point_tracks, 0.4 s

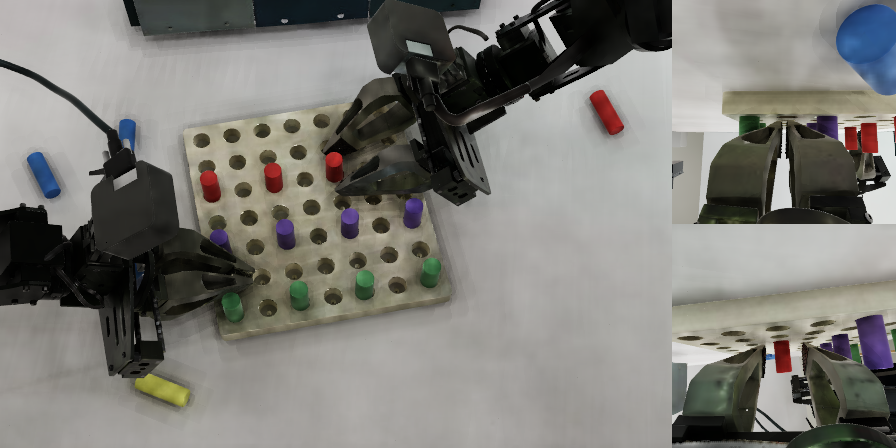R 7 -46 763, -79 42 45, 17 85 -50, 30. L -77 41 724, 82 9 57, -19 -89 41, 2. Camera 702, 0 -42 -91
0: (471.3, 94.9, 0.709)
1: (339.6, 141.8, 0.776)
2: (350.4, 192.7, 0.750)
10: (84.7, 267.6, 0.655)
11: (234.0, 265.0, 0.728)
12: (238.1, 290.9, 0.719)

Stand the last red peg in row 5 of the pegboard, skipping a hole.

0: (503.4, 35.3, 0.649)
1: (377.3, 95.8, 0.734)
2: (378.6, 145.3, 0.704)
10: (83.6, 271.9, 0.659)
11: (230.3, 271.0, 0.735)
12: (234.5, 296.9, 0.725)
